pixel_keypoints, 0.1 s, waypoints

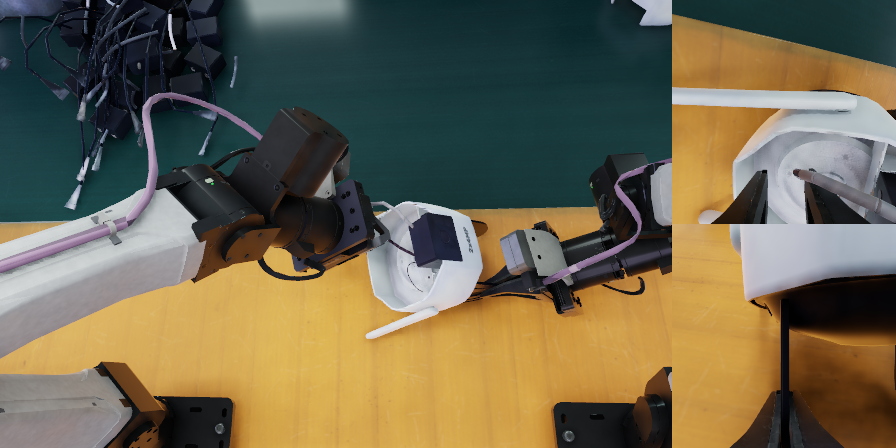R 185 78 651, -83 33 45, -16 -91 39, 3. L 43 16 627, 65 15 75, 73 -40 -55, 19. Camera 690, -11 -37 -92

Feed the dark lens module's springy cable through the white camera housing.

R758554500656608501652586499 L468494506551503508528520504
